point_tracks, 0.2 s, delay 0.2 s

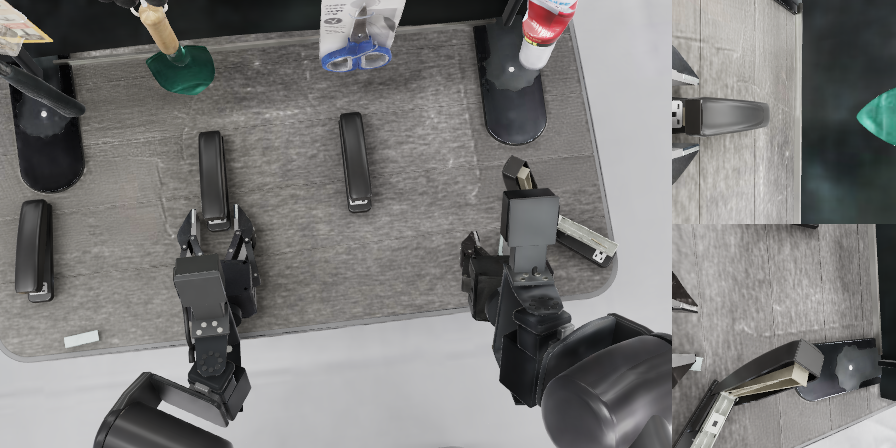R 177 27 900, -2 -41 91, 100 -1 1, 34. L -142 -3 940, -10 -81 58, 99 -11 2, 45. Camera 942, 0 -19 -98
0: (513.9, 299.4, 0.790)
1: (467.2, 247.5, 0.900)
2: (514.0, 247.2, 0.900)
10: (218.2, 308.9, 0.870)
11: (243.8, 218.7, 0.940)
12: (190.0, 224.5, 0.939)

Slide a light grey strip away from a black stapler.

0: (522.4, 300.4, 0.796)
1: (480.8, 246.5, 0.905)
2: (527.6, 249.8, 0.905)
10: (217.7, 309.0, 0.870)
11: (244.0, 218.8, 0.941)
12: (188.6, 224.8, 0.939)
